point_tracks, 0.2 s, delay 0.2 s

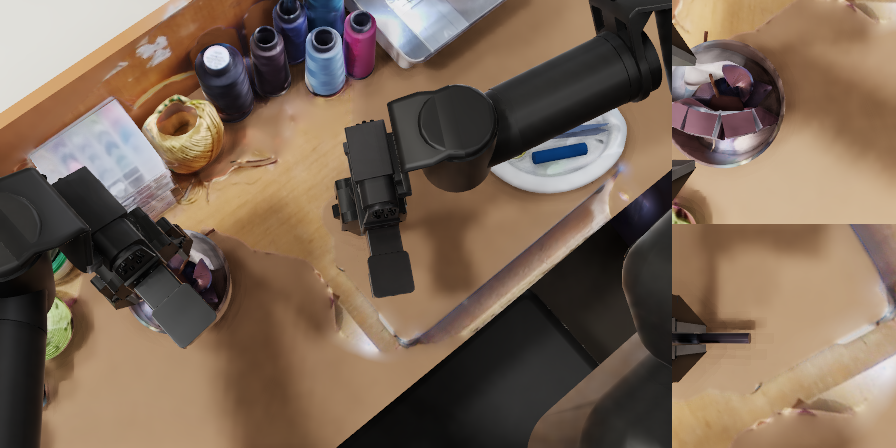R 41 -2 961, 0 26 96, -99 16 -5, 9. L -214 56 847, 0 27 96, -72 67 -18, 69. Camera 965, 0 -26 -96
0: (371.1, 195.7, 0.845)
1: (377.4, 221.1, 0.962)
2: (356.2, 224.6, 0.960)
10: (125.3, 248.1, 0.732)
11: (125.0, 298.2, 0.839)
12: (182.9, 246.3, 0.856)

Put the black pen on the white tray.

0: (402.2, 167.7, 0.819)
1: (401.6, 199.3, 0.935)
2: (386.2, 198.3, 0.935)
10: (125.4, 248.2, 0.732)
11: (124.9, 298.4, 0.839)
12: (183.0, 246.3, 0.856)
